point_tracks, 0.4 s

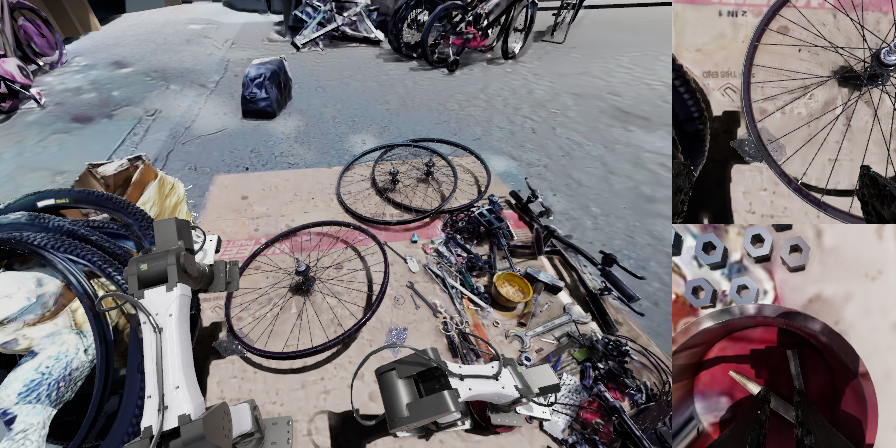R 422 478 716, 31 69 65, -15 71 -69, 16. L -288 136 669, -3 26 97, 99 -10 5, 94. Camera 894, -2 -69 -72
0: (502.7, 395.1, 0.637)
1: (497.0, 400.4, 0.728)
2: (500.7, 416.8, 0.703)
10: (193.8, 276.4, 0.553)
11: (241.0, 277.7, 0.672)
12: (193.2, 282.8, 0.666)

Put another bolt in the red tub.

0: (503.2, 378.0, 0.629)
1: (508.2, 383.7, 0.713)
2: (510.4, 399.9, 0.691)
10: (193.8, 276.4, 0.553)
11: (241.0, 277.7, 0.672)
12: (193.1, 282.8, 0.666)
